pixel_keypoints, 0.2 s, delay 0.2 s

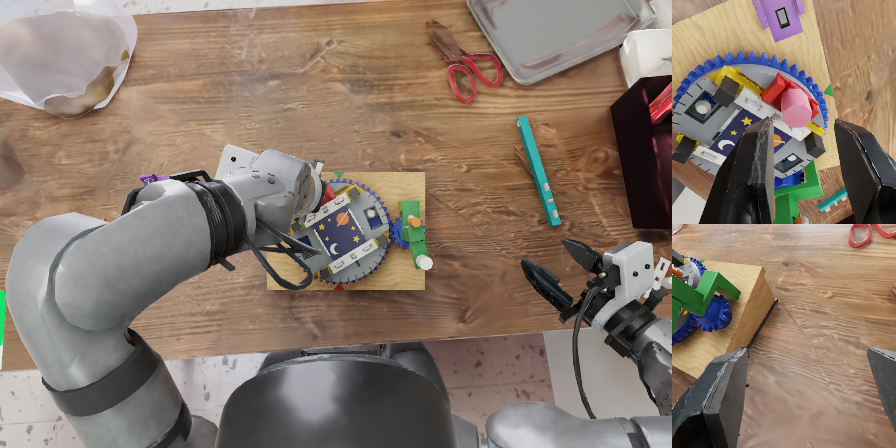R 272 40 603, -50 -61 62, 86 -36 35, 65. L -38 -43 604, 9 -5 99, 32 -94 -8, 33. Camera 737, 0 -24 -97

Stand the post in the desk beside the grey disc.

R794650500686567499735528502 L409458498456413485453491492
